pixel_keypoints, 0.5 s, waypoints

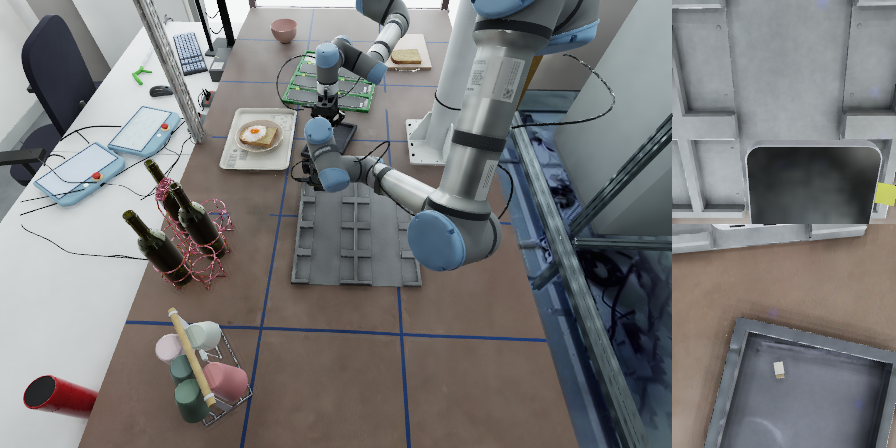R -30 -367 1387, 0 61 79, -99 -9 7, 14. L -37 -169 1234, 3 26 97, -100 -3 4, 76. Camera 995, -1 -58 -82

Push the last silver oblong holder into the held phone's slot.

R493346496497383500491384498 L487406500482427499497429501
